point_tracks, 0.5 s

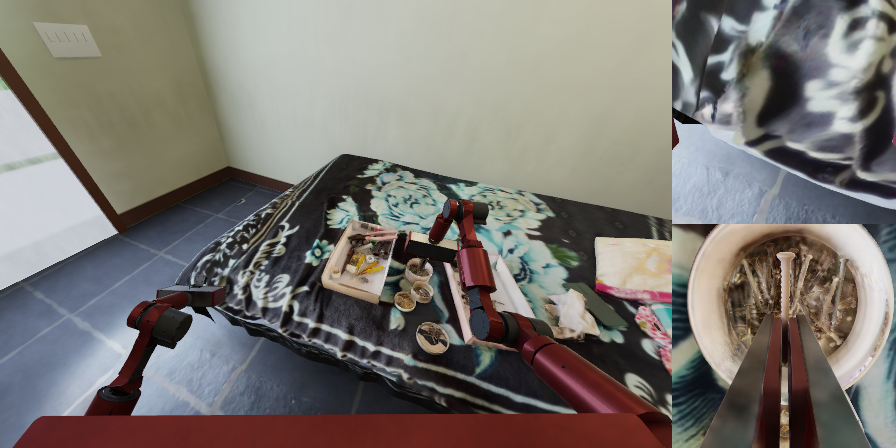R 326 156 871, -2 69 72, 96 22 -19, 2. L -422 219 781, -2 8 100, 100 4 1, 92. Base. Camera 720, 0 -79 -61
0: (431.5, 245.2, 0.784)
1: (418.4, 264.1, 0.873)
2: (424.5, 265.6, 0.868)
10: (190.7, 296.4, 0.661)
11: (228.9, 288.5, 0.781)
12: (196.0, 287.5, 0.780)
base: (0.000, 0.000, 0.000)

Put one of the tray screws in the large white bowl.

0: (428.6, 251.0, 0.802)
1: (414.4, 268.5, 0.892)
2: (423.7, 270.8, 0.885)
10: (190.8, 296.4, 0.661)
11: (228.9, 288.5, 0.781)
12: (196.0, 287.5, 0.780)
